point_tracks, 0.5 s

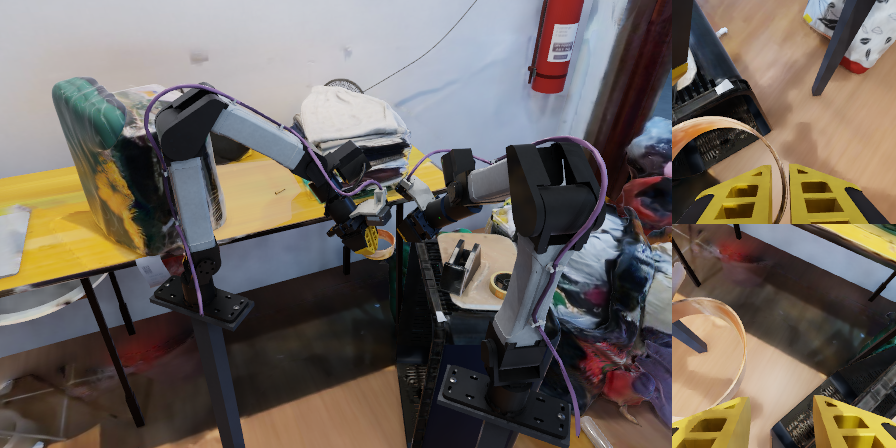R 156 7 1062, -55 29 78, 61 -50 61, 29. L 75 51 1022, 59 79 18, -48 52 -71, 5. Camera 721, 0 -82 -57
0: (446.6, 210.4, 0.968)
1: (401.0, 232.8, 1.047)
2: (412.5, 221.8, 1.077)
10: (338.1, 203.1, 1.000)
11: (368.7, 251.4, 1.014)
12: (373.6, 244.9, 1.031)

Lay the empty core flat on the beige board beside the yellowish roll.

0: (442.0, 204.0, 0.953)
1: (395.4, 229.6, 1.026)
2: (405.6, 218.0, 1.058)
10: (338.1, 203.4, 0.999)
11: (368.7, 251.6, 1.013)
12: (372.7, 246.5, 1.027)
